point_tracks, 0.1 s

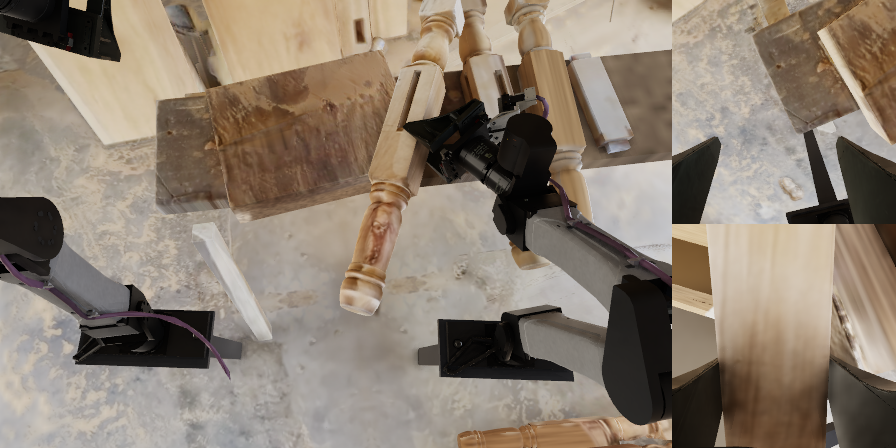R 139 -146 750, -54 -62 57, 40 40 82, 66. L -342 -248 606, 16 -22 96, 95 29 -9, 87. Camera 815, 1 -30 -95
0: (469.0, 177.6, 0.682)
1: (412.0, 122.2, 0.714)
2: (424.9, 150.9, 0.785)
10: (7.7, 22.3, 0.490)
11: (120.1, 51.7, 0.601)
12: (49.4, 31.7, 0.611)

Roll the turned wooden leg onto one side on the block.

0: (468.9, 177.7, 0.683)
1: (410.6, 119.9, 0.710)
2: (425.6, 154.2, 0.793)
10: (7.5, 22.3, 0.490)
11: (120.1, 51.7, 0.601)
12: (49.5, 31.7, 0.611)
